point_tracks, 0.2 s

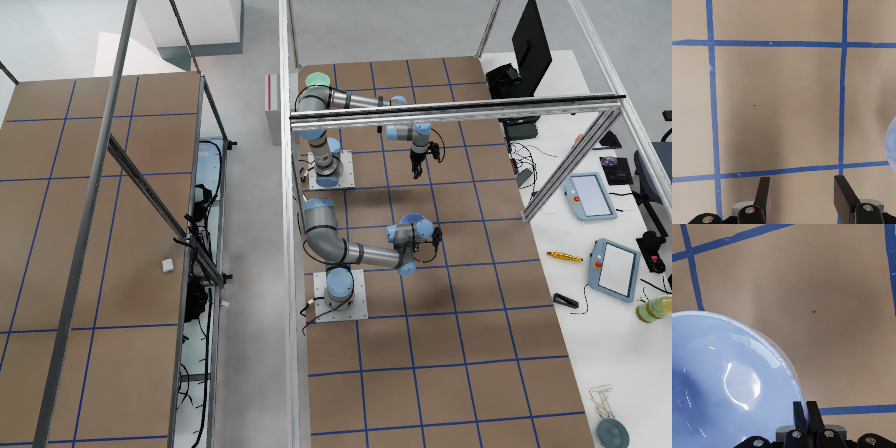R 379 80 2093, 3 20 98, -10 97 -20, 3. L 387 -247 2112, 4 59 81, 8 81 -59, 44. Camera 2051, -1 -45 -89
0: (417.9, 236.2, 1.975)
1: (414.1, 238.2, 2.095)
2: (413.8, 242.9, 2.090)
10: (417.8, 156.3, 2.015)
11: (416.2, 178.6, 2.093)
12: (413.7, 168.9, 2.131)

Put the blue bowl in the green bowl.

0: (410.3, 222.0, 2.009)
1: (406.0, 225.0, 2.129)
2: (406.3, 229.0, 2.125)
10: (407.0, 166.4, 2.033)
11: (405.9, 189.2, 2.104)
12: (403.7, 180.2, 2.145)
